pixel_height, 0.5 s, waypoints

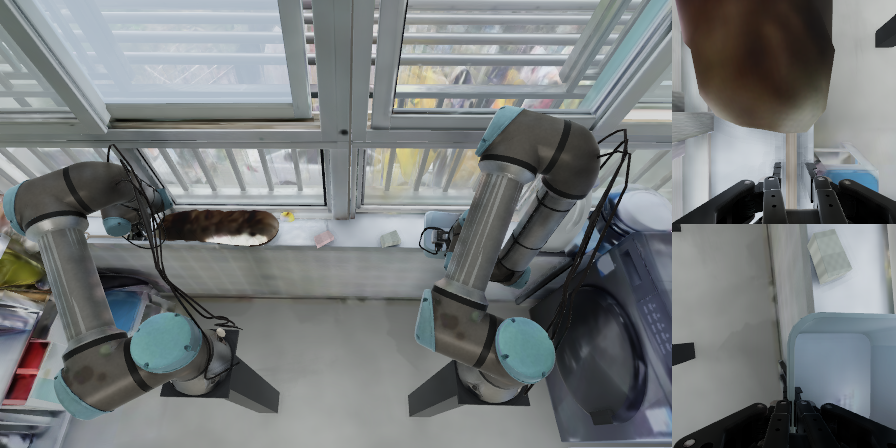R 385 1212 602, 2 99 15, 13 -15 98, 4. L -797 1294 737, 0 100 -1, -3 -1 -100, 28. Camera 1310, -2 86 52, 100 2 0

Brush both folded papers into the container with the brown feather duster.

R442262097500496500496 L147236005500500500472
